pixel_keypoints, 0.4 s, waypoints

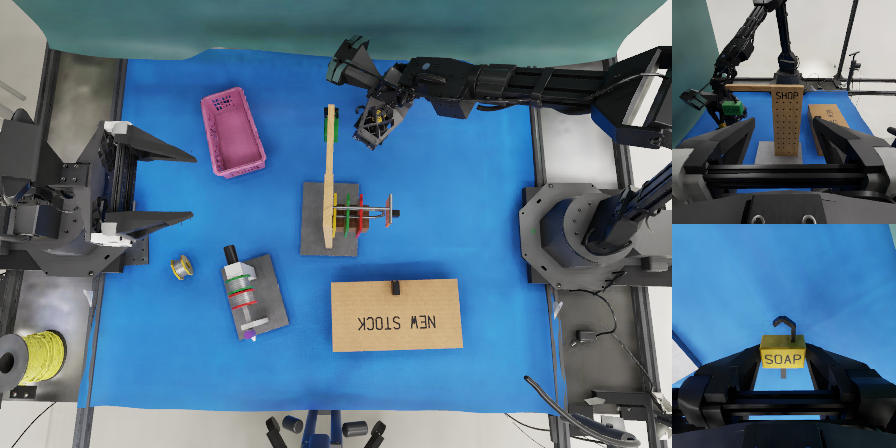R 71 -203 774, -20 3 98, 52 -84 13, 43. L -194 -48 496, 100 1 7, 0 98 -19, 65. Camera 771, 1 -19 -98

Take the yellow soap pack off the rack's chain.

R558310503543371504556339503 L247439500
